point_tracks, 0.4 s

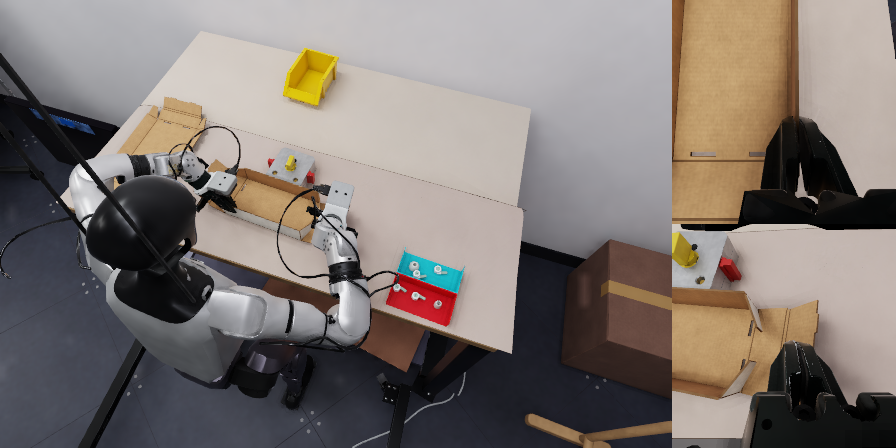R -3 -18 998, 7 -20 98, 96 27 -1, 0. L -256 -37 1061, 54 60 59, -38 80 -46, 3. Camera 937, 0 -50 -86
0: (330.5, 226.9, 0.881)
1: (330.6, 215.2, 0.999)
2: (338.8, 217.5, 0.998)
10: (198.2, 177.2, 0.990)
11: (231.3, 212.6, 1.056)
12: (235.7, 205.5, 1.067)

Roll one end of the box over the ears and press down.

0: (365.4, 244.7, 0.905)
1: (352.2, 228.7, 1.018)
2: (359.0, 232.9, 1.023)
10: (198.2, 177.2, 0.990)
11: (231.5, 212.2, 1.057)
12: (235.4, 205.9, 1.066)
